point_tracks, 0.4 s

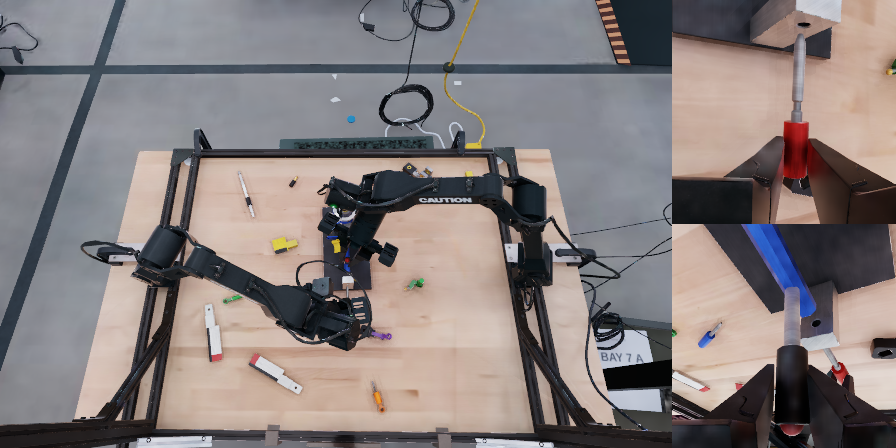R 26 86 949, -32 72 62, 88 46 -9, 16. L 24 203 955, 46 8 88, 87 -21 -44, 12. Camera 1023, -2 -40 -92
0: (365.9, 223.9, 0.875)
1: (340.2, 257.6, 0.950)
2: (353.9, 264.9, 0.947)
10: (320.8, 317.4, 0.849)
11: (352.5, 310.2, 0.948)
12: (340.1, 311.9, 0.962)

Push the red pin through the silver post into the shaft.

0: (366.0, 223.8, 0.875)
1: (343.2, 259.1, 0.950)
2: (350.8, 263.2, 0.948)
10: (323.7, 316.7, 0.847)
11: (352.1, 310.0, 0.949)
12: (344.4, 311.0, 0.958)
